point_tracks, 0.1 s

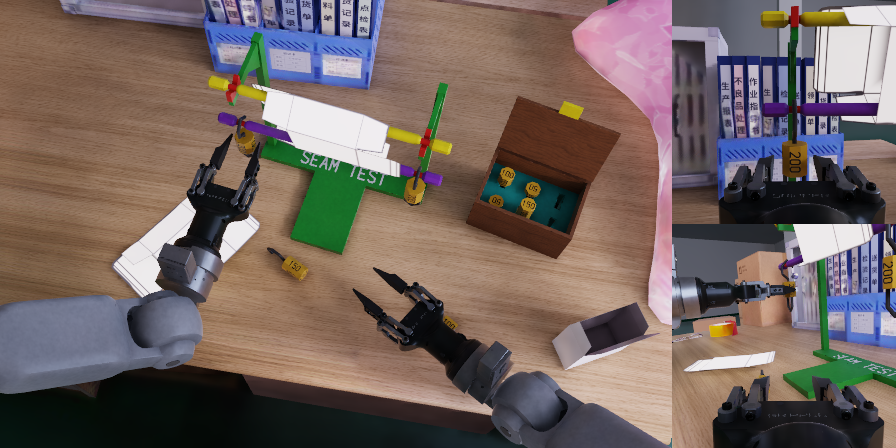R 50 90 1153, -74 -58 33, 67 -65 36, 45. L -139 -120 1130, 31 -88 37, 95 28 -12, 44. Camera 1163, 0 -39 -92
0: (429.9, 332.3, 1.113)
1: (354.4, 297.3, 1.141)
2: (382.4, 268.6, 1.165)
10: (213.8, 214.0, 1.086)
11: (263.2, 150.0, 1.126)
12: (223.5, 138.5, 1.134)

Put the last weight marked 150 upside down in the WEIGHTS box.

0: (381.6, 321.0, 1.139)
1: (307.2, 297.1, 1.177)
2: (332.9, 265.4, 1.198)
10: (213.7, 214.1, 1.086)
11: (263.4, 150.1, 1.126)
12: (223.3, 138.4, 1.133)
